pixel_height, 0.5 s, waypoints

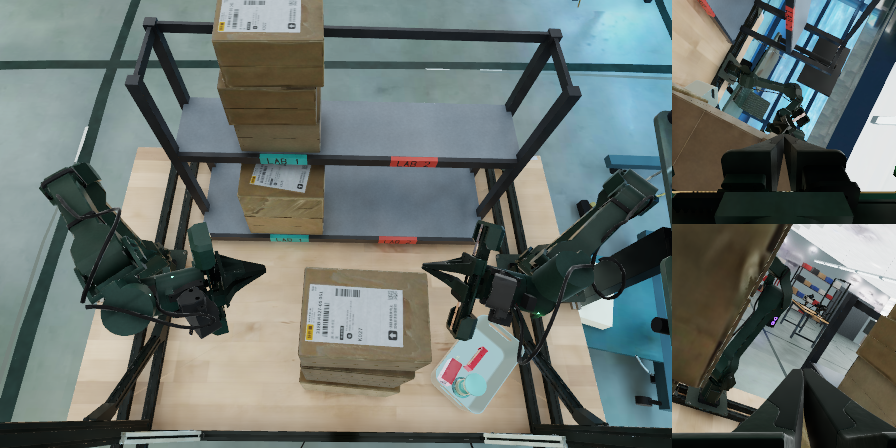R 164 611 214, -97 -10 22, 24 -51 83, 0. L -106 610 208, 93 18 33, 2 -89 45, 0. Camera 1028, 2 90 43, 100 -3 0

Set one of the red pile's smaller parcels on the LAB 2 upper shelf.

R451312472517503498500 L270310474492514500500
